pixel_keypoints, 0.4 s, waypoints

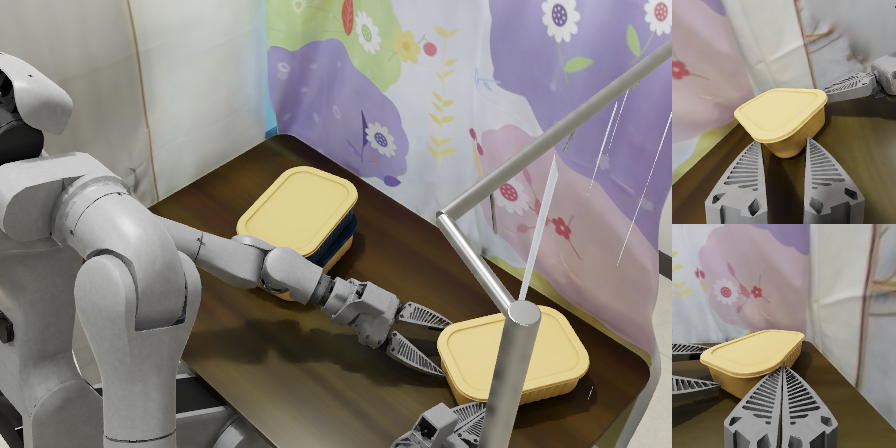R 268 313 1419, 73 -29 62, 66 52 -54, 0. L 199 231 1523, 89 44 9, -37 83 -41, 77. Camera 1255, 0 -72 -69

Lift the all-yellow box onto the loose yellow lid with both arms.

R600776479637720484646731484 L536616468589691470603623471
